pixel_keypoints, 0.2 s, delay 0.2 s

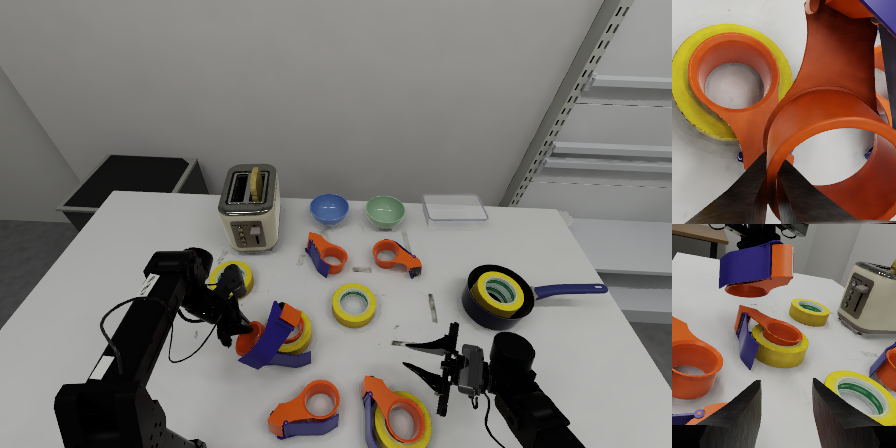R 148 265 651, -92 -16 35, 32 -82 48, 30. L -194 230 712, 56 58 59, 38 45 -81, 7. Camera 802, 2 -70 -72

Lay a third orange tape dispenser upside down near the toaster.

R636724506570718505575676511 L354612495391657512389647503
